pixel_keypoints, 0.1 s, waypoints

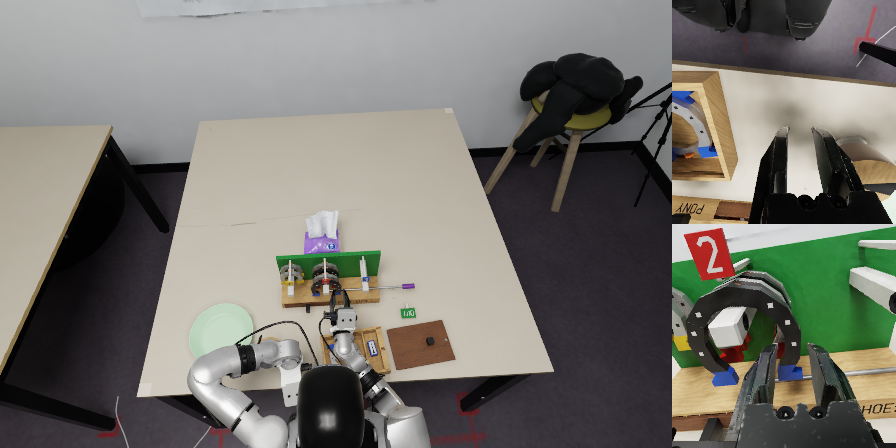R 9 200 1131, -5 -82 57, 99 2 12, 24. L -112 399 1046, 2 56 83, -99 15 -8, 19. Camera 1150, -1 -57 -82

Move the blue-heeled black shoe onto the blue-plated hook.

R506660502498600503509600502 L454702500450722500467717500
